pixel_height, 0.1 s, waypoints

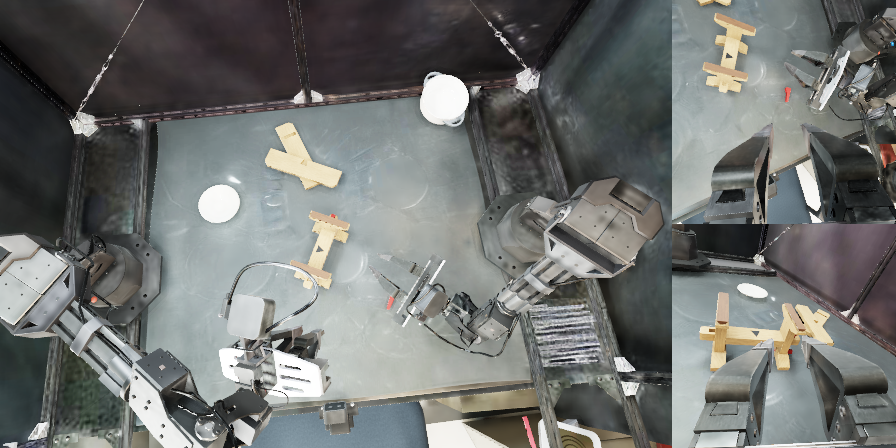R 72 787 178, -82 5 56, 52 -32 79, 24. L -53 619 34, 40 74 54, 91 -39 -15, 25. Camera 923, -1 95 31, 100 2 0

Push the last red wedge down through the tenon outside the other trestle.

R379269130477521504501 L306333303500501501501
